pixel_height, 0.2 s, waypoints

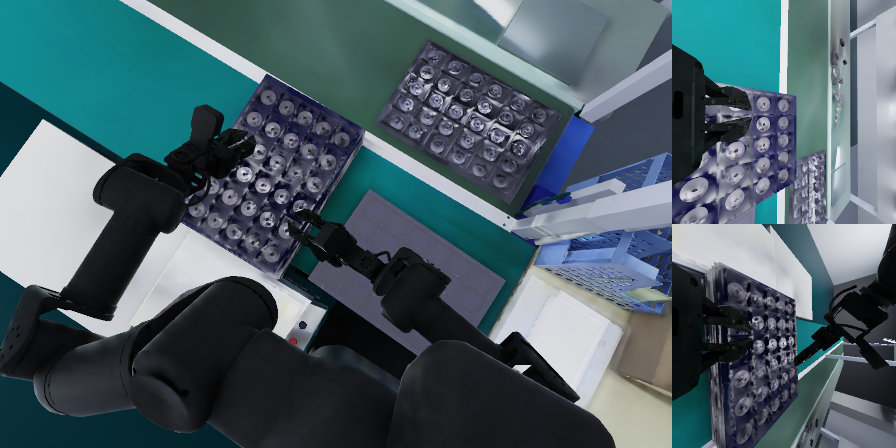R -99 884 112, -71 52 47, 56 0 83, 15. L -214 882 312, 34 74 58, 86 1 -51, 14. Camera 1024, 0 99 11, 100 0 0

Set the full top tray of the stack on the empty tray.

R296220128500500499499 L249139132500500500499
